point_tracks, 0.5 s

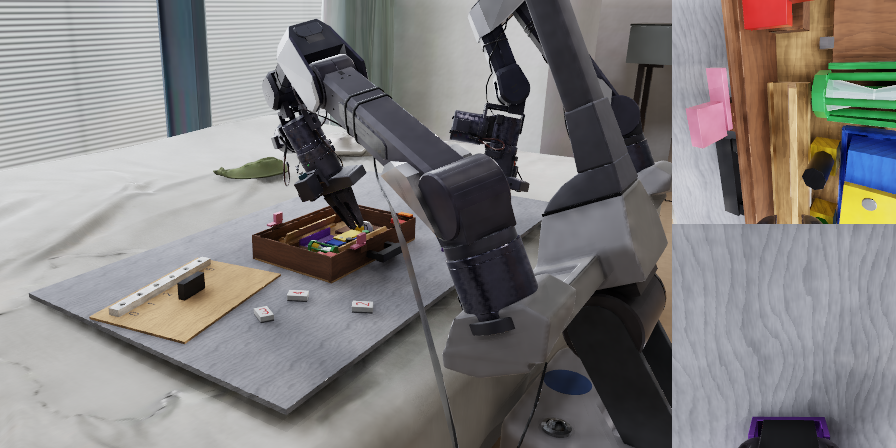R 288 -7 1244, -17 98 11, 79 20 -58, 26. L 28 -4 1116, 47 85 25, -73 21 65, 12. Camera 436, 0 -95 -32
0: (499.3, 158.4, 1.231)
1: (475.8, 218.1, 1.258)
2: (497.9, 223.0, 1.231)
10: (319.0, 160.6, 1.086)
11: (345.5, 223.5, 1.126)
12: (359.3, 219.6, 1.105)

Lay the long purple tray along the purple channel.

0: (501.5, 147.8, 1.240)
1: (485.1, 208.8, 1.259)
2: (494.8, 210.6, 1.248)
10: (319.1, 160.7, 1.086)
11: (345.6, 223.5, 1.126)
12: (359.2, 219.7, 1.106)
